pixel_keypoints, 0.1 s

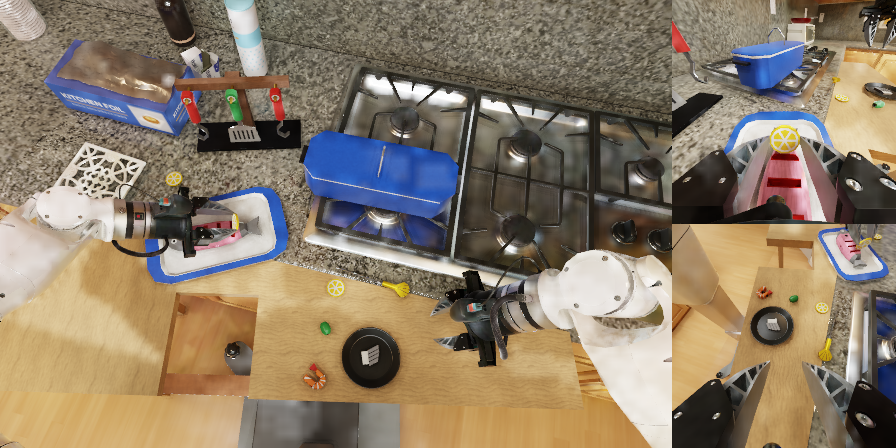R 182 179 715, -53 36 77, -6 -92 39, 42. L -222 -3 863, 84 4 55, 22 89 -39, 37. Camera 849, 0 -40 -92

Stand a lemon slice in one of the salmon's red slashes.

R661634500607683499602625501 L334497506395516508393485503
